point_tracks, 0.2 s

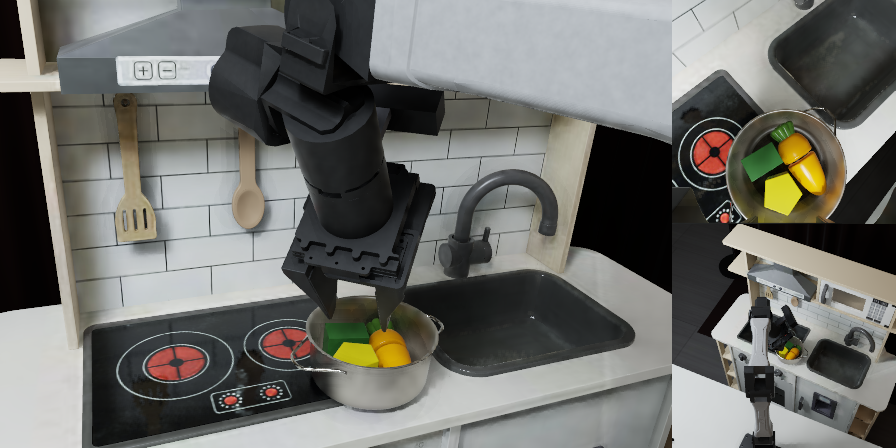R 17 73 496, 19 56 80, 93 17 -33, 45. Camera 417, 5 -92 -39
0: (327.6, 232.7, 0.400)
1: (320.0, 304.8, 0.507)
2: (394.4, 321.8, 0.485)

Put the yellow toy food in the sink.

0: (331.0, 237.7, 0.406)
1: (323.2, 308.7, 0.513)
2: (396.7, 326.1, 0.490)
